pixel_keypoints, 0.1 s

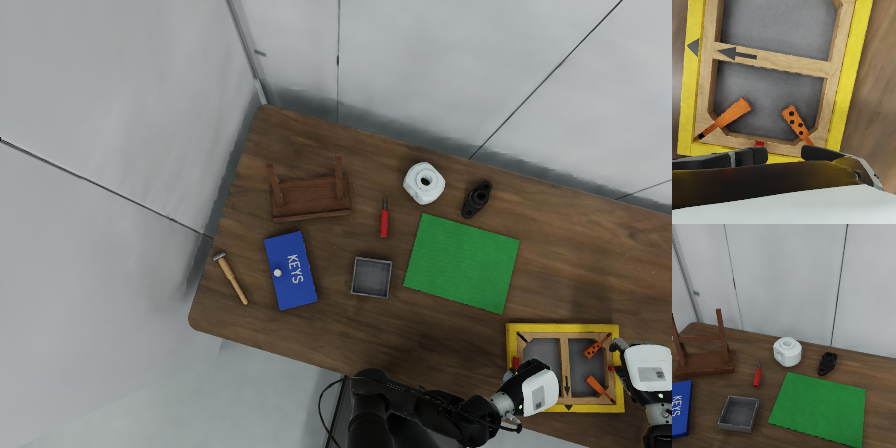R 620 300 1104, -15 15 98, -16 -98 12, 30, tips -54 127 170, -51 176 167, -38 120 98, -57 127 97, -78 130 93. L 412 330 1115, 1 -2 100, 100 6 -1, 18, tips 60 133 170, 56 172 163, 42 123 105, 60 125 99, 80 126 100. Camera 1218, 0 -15 -99

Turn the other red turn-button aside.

R823726503783728503780699503t500500500i500500500 L704748500692720500673718500t500501500i500499500
